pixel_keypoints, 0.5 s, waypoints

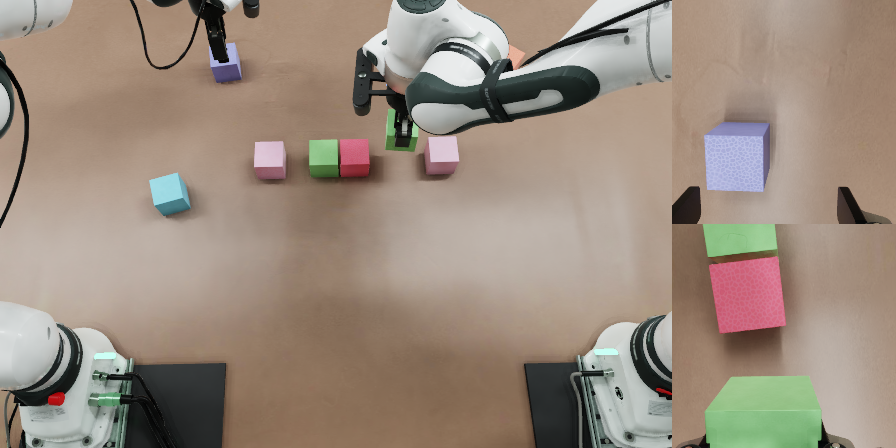R 130 -188 1032, 3 35 94, 8 -93 35, 59. L -240 -378 1085, -2 32 95, 16 94 -31, 89. Camera 1029, -1 -35 -94

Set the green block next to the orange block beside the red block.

R561316509557380514555355501 L370156522385252516382188521
